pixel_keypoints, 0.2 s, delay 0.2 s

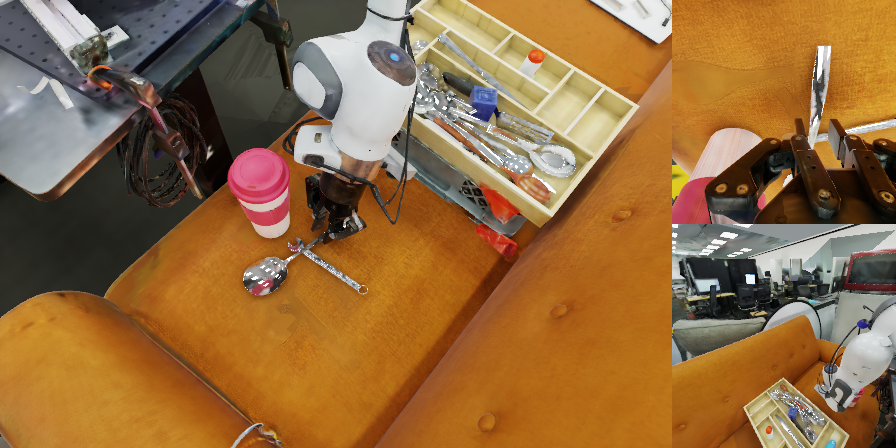R -23 12 775, -27 62 74, 62 70 -36, 27. Camera 730, -1 -46 -89

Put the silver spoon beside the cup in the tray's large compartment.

R506452513479504511495531512
